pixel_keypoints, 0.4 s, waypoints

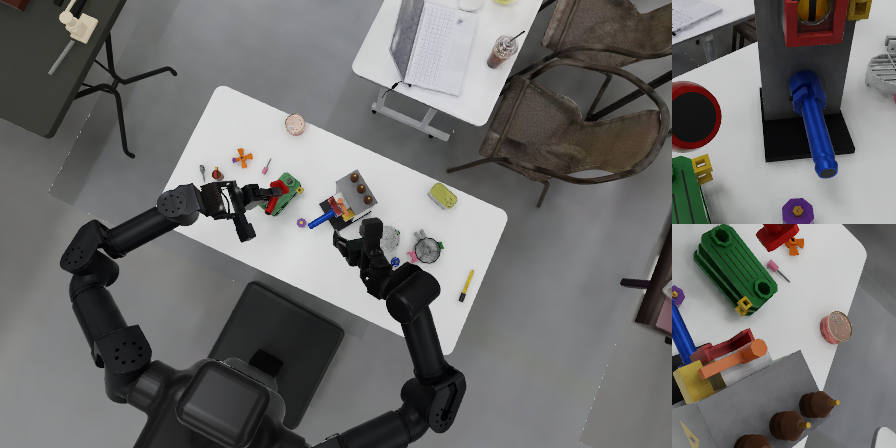R 36 23 1080, -32 -51 80, 95 -15 28, 69. L -190 -92 1186, 68 -14 71, -64 34 68, 24. Camera 1383, 0 -10 -100

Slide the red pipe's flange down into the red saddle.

R528548500497516499528508501 L422472474452464472459465478
